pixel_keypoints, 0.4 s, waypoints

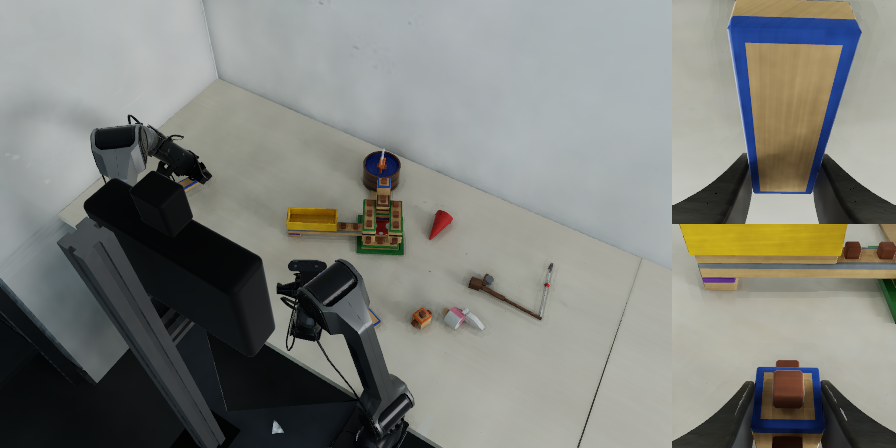R -50 123 1332, 4 -38 92, 100 4 -3, 31. L -371 -142 1540, 39 27 88, -64 -61 47, 31. Camera 1176, -1 -61 -79

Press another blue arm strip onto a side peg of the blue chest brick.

R475614498476575498484576499 L340398497366419492369426502
